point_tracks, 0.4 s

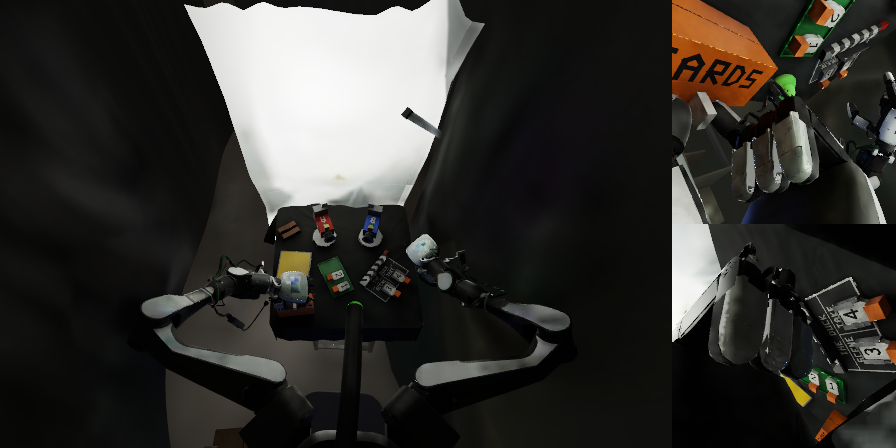R 305 139 1205, 0 54 84, 39 77 -50, 97, tips 26 133 65, 32 7 74, 21 72 4, 37 72 -9, 51 70 -22. L -134 267 1149, 6 89 45, 99 -10 6, 18, tips 28 -94 80, 26 -50 82, 14 -73 20, 29 -74 7, 44 -78 -6. Camera 1182, -1 -54 -84
0: (434.5, 247.9, 1.104)
1: (417.6, 251.2, 1.234)
2: (435.4, 280.0, 1.176)
3: (0.026, 0.133, 0.065)
4: (0.032, 0.007, 0.074)
5: (0.021, 0.072, 0.004)
6: (0.037, 0.072, -0.009)
7: (0.051, 0.070, -0.022)
10: (290.0, 276.2, 1.095)
11: (300.2, 306.2, 1.150)
12: (288.4, 307.5, 1.148)
13: (0.028, -0.094, 0.080)
14: (0.026, -0.050, 0.082)
15: (0.014, -0.073, 0.020)
16: (0.029, -0.074, 0.007)
17: (0.044, -0.078, -0.006)

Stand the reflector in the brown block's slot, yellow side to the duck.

0: (434.4, 247.9, 1.104)
1: (417.6, 251.1, 1.235)
2: (435.4, 279.9, 1.176)
5: (0.020, 0.072, 0.004)
10: (289.7, 274.7, 1.085)
11: (301.0, 305.1, 1.140)
12: (287.0, 306.7, 1.137)
